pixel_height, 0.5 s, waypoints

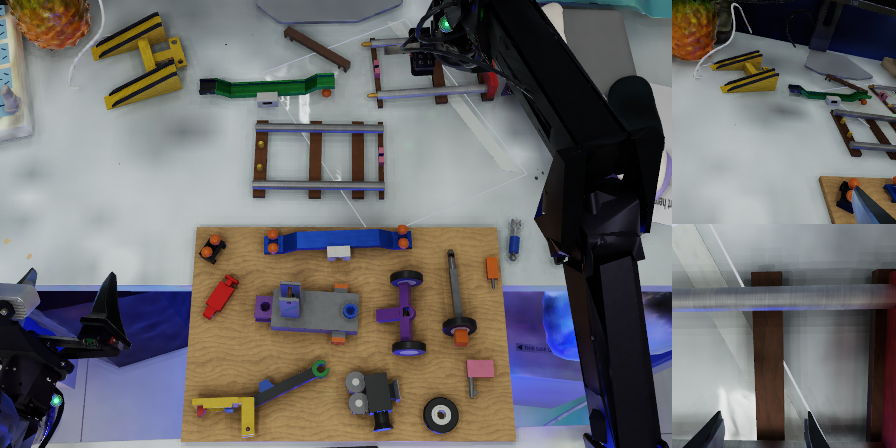R 151 817 564, -3 94 33, 100 0 9, 34. L -273 727 229, 16 19 97, 97 -22 -11, 88. Camera 855, 1 93 37, 100 -1 0

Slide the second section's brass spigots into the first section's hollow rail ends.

R438066016502499500499
